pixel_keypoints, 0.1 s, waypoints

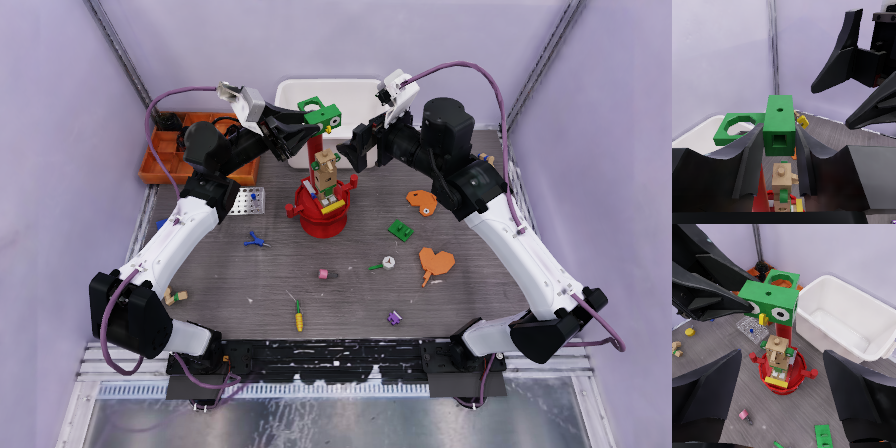R 42 -171 719, -71 -53 47, 70 -62 36, 86. L -54 -198 732, 85 -53 0, 48 77 -42, 30. Camera 968, 0 -49 -87

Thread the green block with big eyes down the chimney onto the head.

R572407497502388496542342499 L421397505477356508470339499
